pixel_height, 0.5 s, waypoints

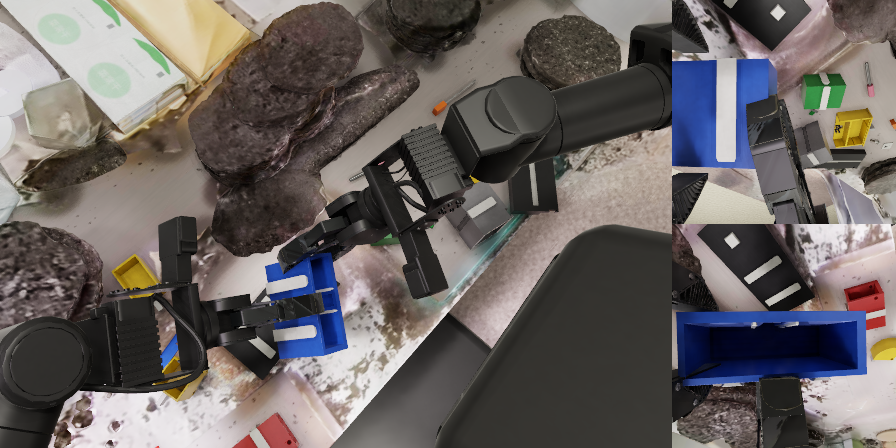R -57 689 168, -65 71 -26, -67 -70 -25, 48. L -49 691 110, 66 70 26, 73 -69 1, 103. Camera 946, 0 95 31, 100 0 0

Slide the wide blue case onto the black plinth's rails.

R296263257500500500456 L317303234500500500499
